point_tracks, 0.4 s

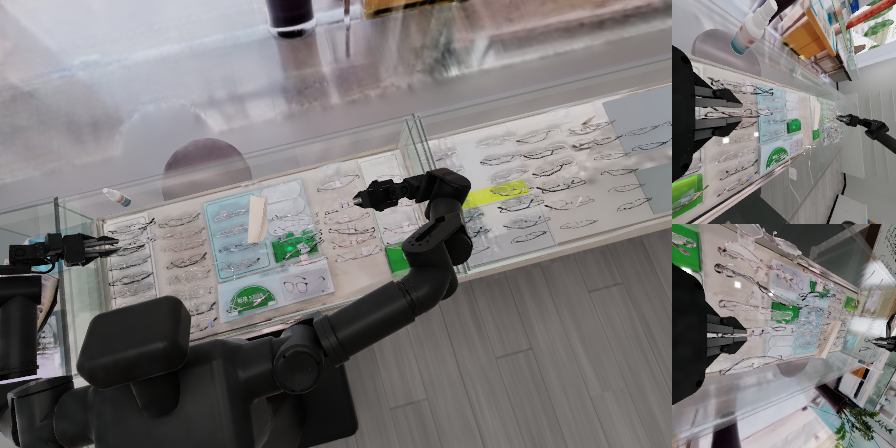R 69 -71 1170, -65 11 75, -23 -97 -7, 5. L -643 64 1137, 77 -10 63, 25 96 -16, 15. Camera 1155, -1 -24 -97
0: (389.7, 193.5, 1.080)
1: (360.3, 204.2, 1.171)
2: (358.4, 196.0, 1.169)
10: (63.4, 251.9, 1.061)
11: (114.5, 252.0, 1.134)
12: (112.5, 240.1, 1.140)

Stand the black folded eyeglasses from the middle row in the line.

0: (390.1, 193.7, 1.081)
1: (360.5, 203.6, 1.172)
2: (358.9, 197.1, 1.170)
10: (23.9, 259.6, 1.005)
11: (80.3, 258.8, 1.080)
12: (77.9, 245.6, 1.087)
